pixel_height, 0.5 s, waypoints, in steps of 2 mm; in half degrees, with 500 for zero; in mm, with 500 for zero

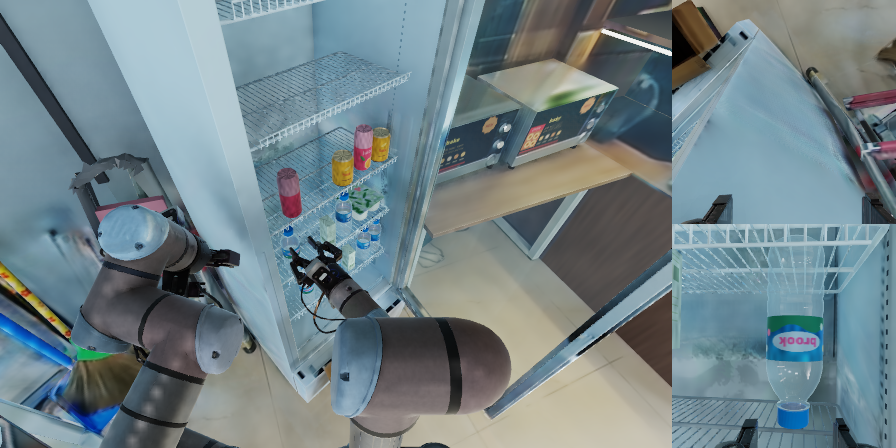R -98 680 557, -61 0 79, -79 0 -62, 54. L -284 594 439, -2 88 48, -100 -2 0, 87. Camera 1666, 0 73 68, 100 1 0

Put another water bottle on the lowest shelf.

R289234492500500500499
